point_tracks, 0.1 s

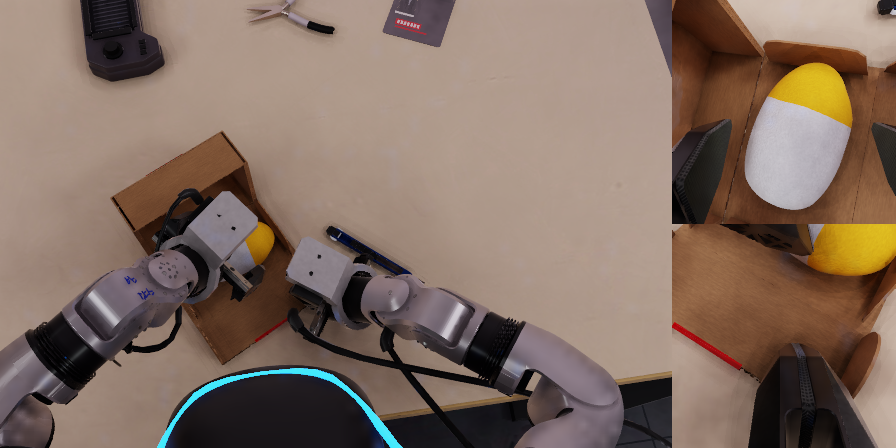R -46 80 842, -70 -1 71, 39 -85 36, 0. L -120 24 819, 30 -22 93, 73 68 -7, 81. Camera 815, 0 -40 -92
0: (371.8, 300.5, 0.756)
1: (294.1, 299.1, 0.838)
2: (300.9, 284.2, 0.845)
10: (178.9, 275.0, 0.708)
11: (263.3, 275.0, 0.815)
12: (200.4, 215.1, 0.822)

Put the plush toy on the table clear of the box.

0: (372.5, 301.3, 0.757)
1: (296.3, 303.1, 0.841)
2: (303.0, 288.3, 0.849)
10: (179.6, 276.9, 0.721)
11: (262.3, 276.1, 0.829)
12: (200.7, 216.5, 0.835)
